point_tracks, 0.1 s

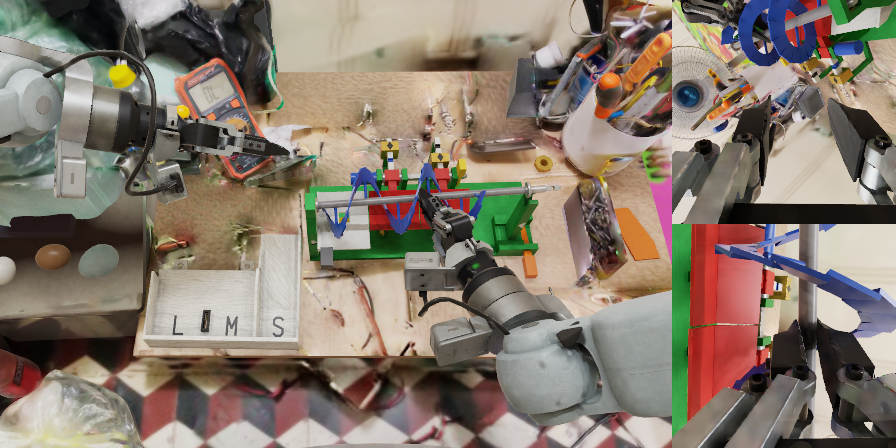R 118 -38 802, -33 -64 69, -11 -70 -70, 10. L -77 -91 728, 87 11 48, -47 -13 87, 35. Camera 844, -1 -44 -90
0: (463.7, 255.7, 0.719)
1: (422.1, 204.0, 0.812)
2: (422.0, 188.0, 0.791)
10: (177.9, 133.7, 0.670)
11: (266.2, 150.9, 0.752)
12: (282.8, 151.8, 0.703)

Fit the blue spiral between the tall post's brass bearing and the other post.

0: (462.9, 258.3, 0.722)
1: (421.1, 203.2, 0.811)
2: (421.2, 192.6, 0.797)
10: (178.0, 133.7, 0.670)
11: (266.2, 150.7, 0.752)
12: (283.1, 151.7, 0.703)
